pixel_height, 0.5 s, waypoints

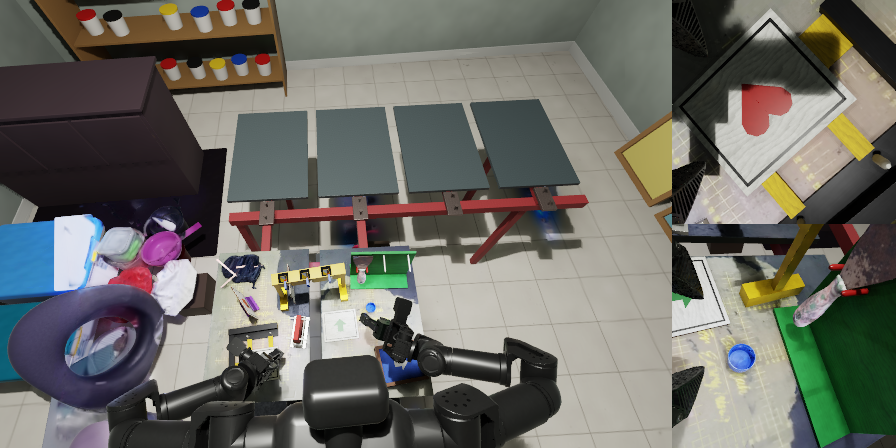R 110 1230 280, -26 82 52, 91 38 -14, 63. L -269 1338 107, 0 100 0, 57 0 82, 89. Camera 1351, -2 88 48, 100 2 0

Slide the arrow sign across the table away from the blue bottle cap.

R346307052494477466499 L272371014499500499499
